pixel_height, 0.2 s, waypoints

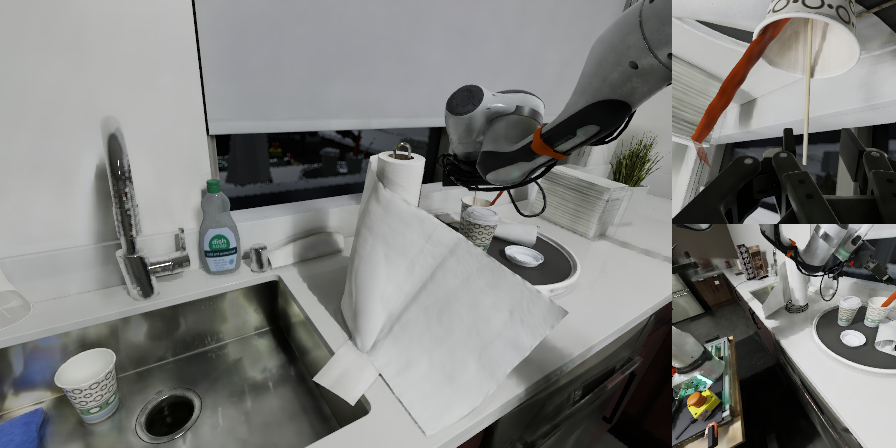R 404 225 896, 46 59 67, -88 18 44, 39. Camera 438, 2 40 92, 100 -4 0

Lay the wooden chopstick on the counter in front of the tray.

R475177199503504496501
